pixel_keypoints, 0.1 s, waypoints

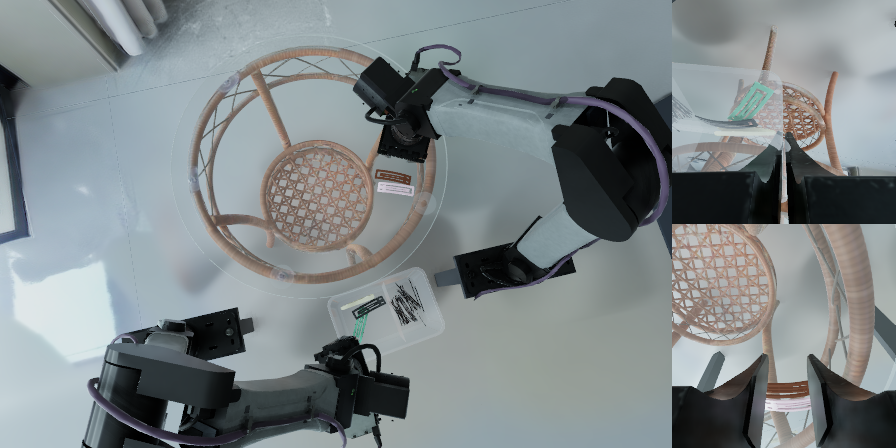R 123 -136 803, 9 -9 99, 97 25 -7, 32. L 15 226 788, 13 13 98, -93 35 7, 2. Camera 784, 0 -18 -98

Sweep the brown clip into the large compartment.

R563414501546414500570422502 L500695500504681500512676500
